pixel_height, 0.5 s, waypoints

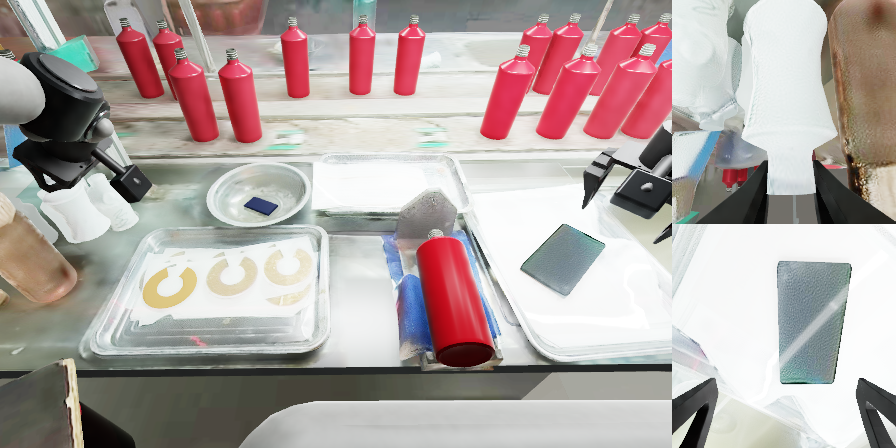R 404 328 341, 0 100 -1, -65 0 76, 89. L -426 300 401, -70 71 8, -11 0 -99, 26. Base. Camera 467, -1 70 71, 100 1 0

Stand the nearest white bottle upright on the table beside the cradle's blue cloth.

R622218139500500500501 L175184176501554501474 B500500500
